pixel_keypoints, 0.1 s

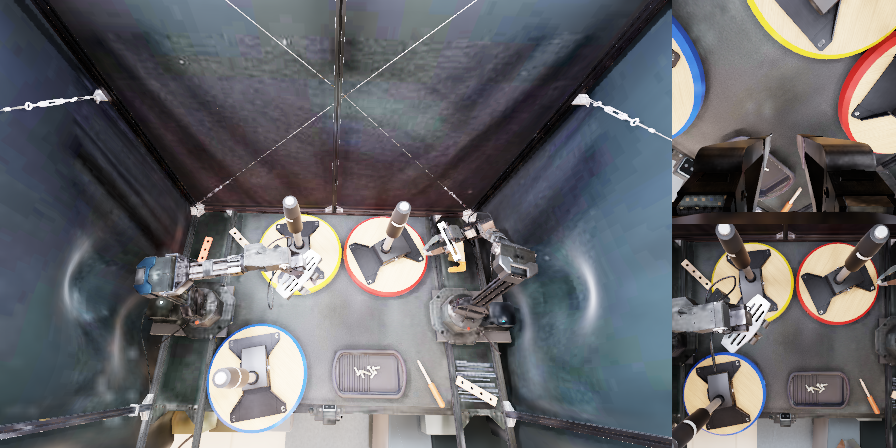R 343 103 1210, -86 41 30, 28 88 -40, 12. L -78 192 978, 21 47 86, 63 -73 25, 19. Camera 1240, 2 -43 -90

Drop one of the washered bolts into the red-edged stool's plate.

R619523506588538503590545507 L463573500478588499472598501
